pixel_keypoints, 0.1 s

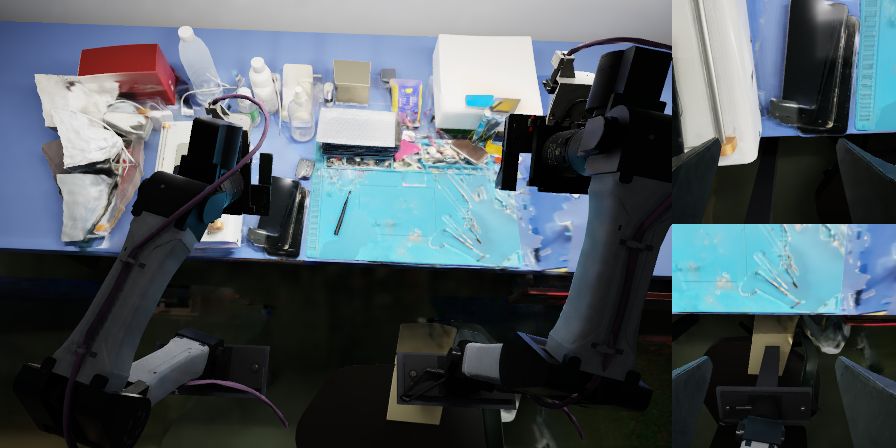R 291 -65 634, 0 -11 99, 100 5 1, 87. L -170 -50 752, 5 -24 97, 100 9 -3, 81. Camera 872, 0 -36 -93

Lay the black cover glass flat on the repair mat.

R736438500 L343482477398470483346463483
